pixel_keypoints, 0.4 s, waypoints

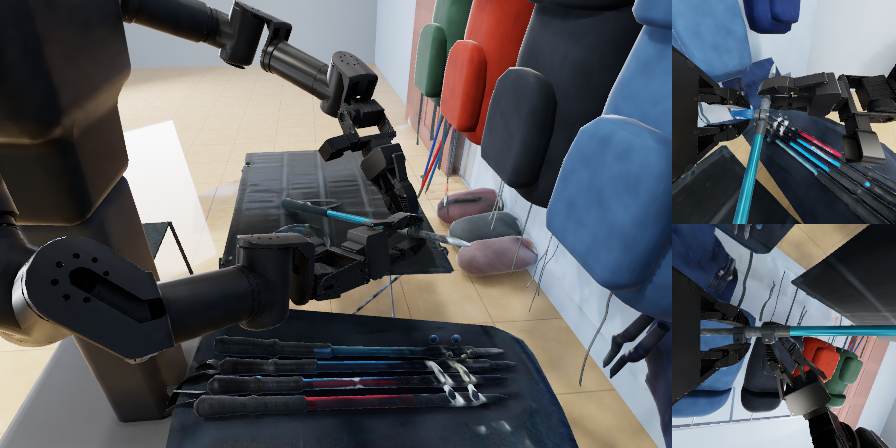R 152 10 749, 80 -31 50, -19 -94 -29, 29. L 143 -21 808, 39 90 -18, -42 35 84, 18. Camera 627, 0 -83 -56

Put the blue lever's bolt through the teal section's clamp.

R532542500581515494580501505 L545408498566488488572483507
